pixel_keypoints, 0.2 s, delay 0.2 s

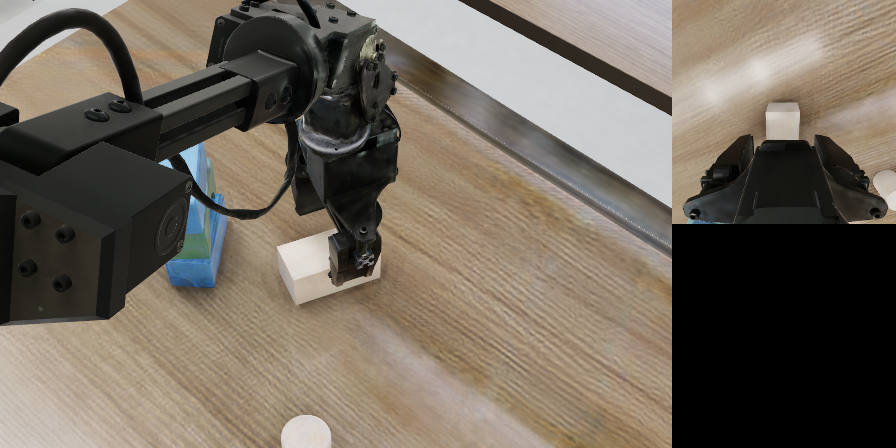R -3 4 695, 0 62 79, 38 73 -57, 51. Camera 596, 0 -62 -78

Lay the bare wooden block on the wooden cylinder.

R493307502470445503516573499
